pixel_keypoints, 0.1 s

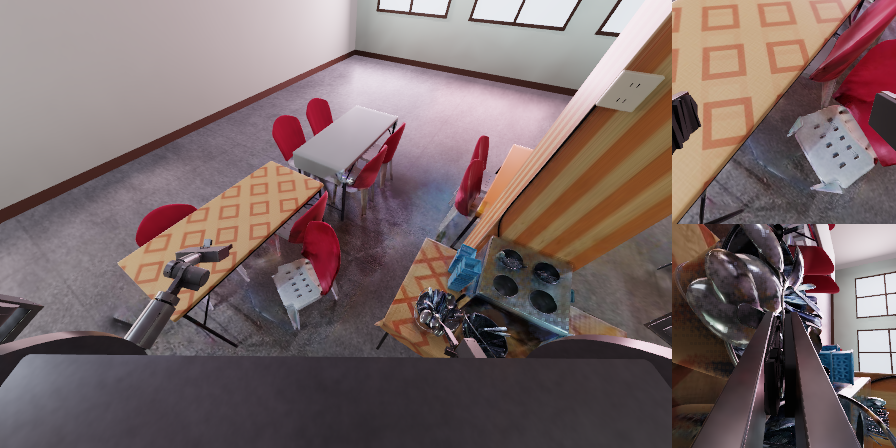R 449 436 918, -8 -48 88, 19 -87 -46, 3. L -530 104 1038, 1 -14 99, 100 -4 -1, 96. Base. Camera 1200, 0 -64 -77

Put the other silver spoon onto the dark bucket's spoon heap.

R628706500609667506613656494 L369545500 B500500500
